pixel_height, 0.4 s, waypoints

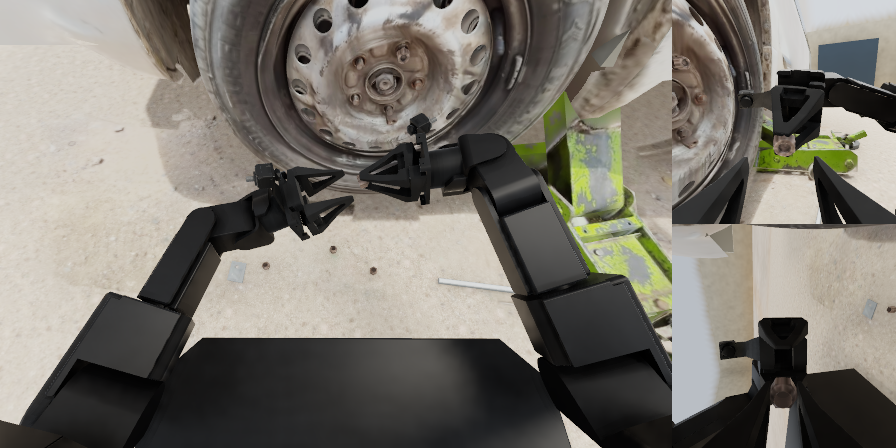R 52 371 296, -97 25 2, 25 96 7, 20. L 10 383 288, 93 -25 26, 27 1 -96, 50. Base. Camera 761, 0 87 50, 100 0 0

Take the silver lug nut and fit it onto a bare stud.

R368179390500500500488 L356182385500500499501 B500500500
